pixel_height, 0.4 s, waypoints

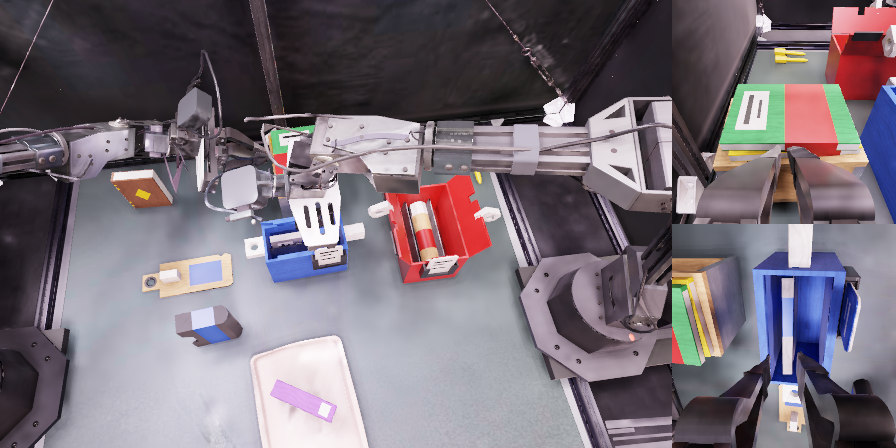R -45 577 293, -20 97 11, 18 14 -97, 18. L -130 614 433, 90 40 15, 17 0 -99, 3. Camera 732, 0 90 44, 100 0 0

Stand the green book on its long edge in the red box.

R313193195482519512518 L265153119501501500499
